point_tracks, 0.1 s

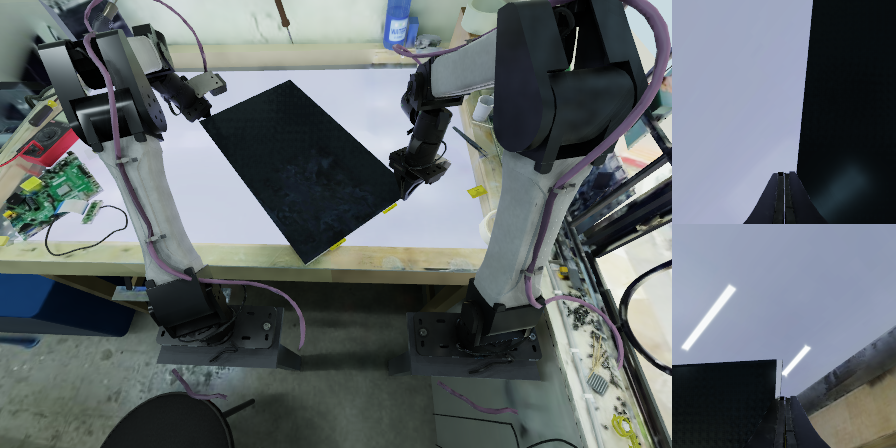R 154 -65 644, -12 70 70, 64 60 -48, 0. L -356 -302 790, 11 5 99, 65 75 -11, 0. Camera 549, -2 -49 -87
0: (423.2, 146.8, 0.559)
1: (402.0, 192.2, 0.649)
2: (408.8, 197.1, 0.639)
10: (177.1, 90.9, 0.671)
11: (208.1, 116.0, 0.789)
12: (203.7, 110.8, 0.791)

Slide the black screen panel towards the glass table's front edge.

0: (420.8, 140.2, 0.576)
1: (401.2, 184.1, 0.669)
2: (408.3, 188.5, 0.661)
10: (174.9, 101.8, 0.667)
11: (204.6, 132.9, 0.780)
12: (200.0, 128.6, 0.785)
